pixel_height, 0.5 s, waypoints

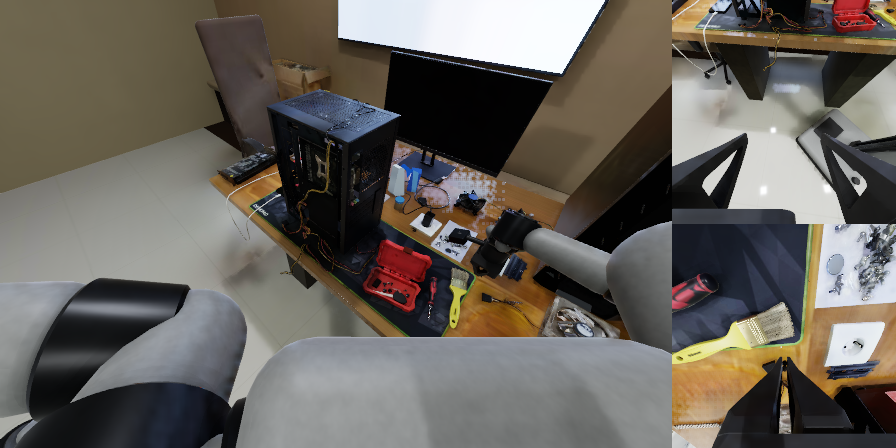R 404 575 370, 6 100 6, 70 -9 71, 5. L -336 546 139, 48 61 63, 79 0 -61, 89. Base. Camera 634, 0 72 70, 100 0 0

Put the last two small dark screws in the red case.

R459281067504443489495 L173360087500500500501 B500500500
